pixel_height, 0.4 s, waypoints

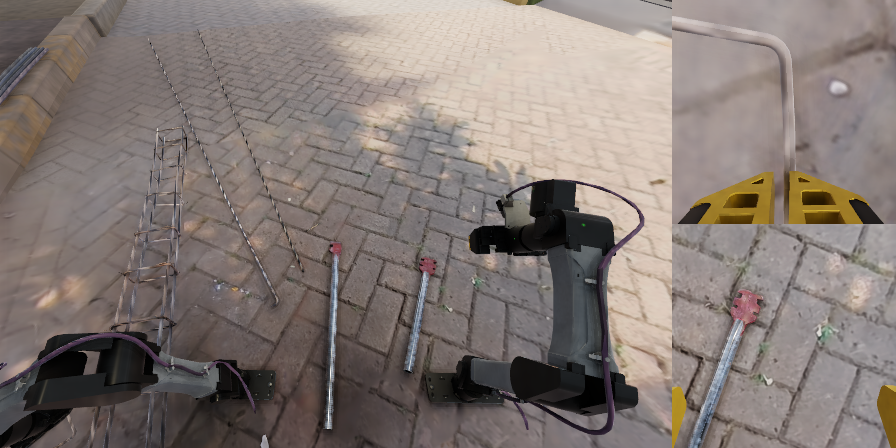R 404 549 383, 3 86 50, 100 -2 -2, 93. L -643 758 53, -28 92 26, 66 -1 75, 3. Camera 853, 0 78 63, 100 0 0

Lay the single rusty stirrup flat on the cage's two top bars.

R496243304 L042393185500465500497
